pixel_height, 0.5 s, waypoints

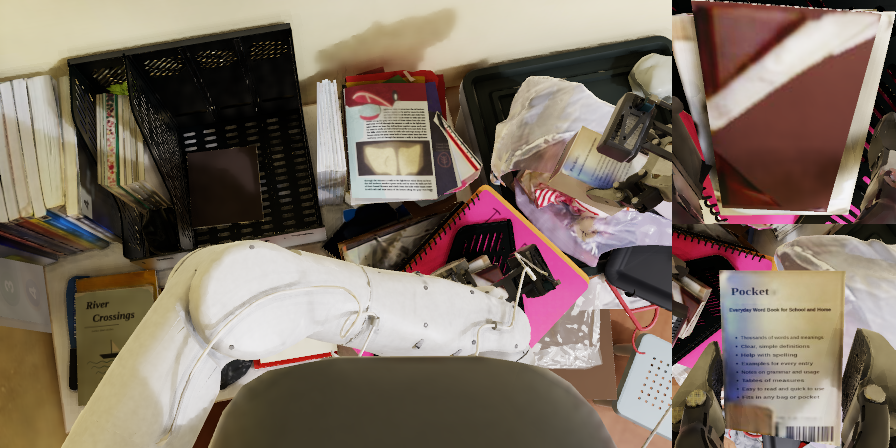R 342 762 240, -51 82 27, 47 0 88, 80. L 200 968 88, 11 96 25, 47 17 -87, 109. Camera 1070, 0 98 21, 100 0 0

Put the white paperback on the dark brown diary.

R605167308500500500476 L468302114500500500479
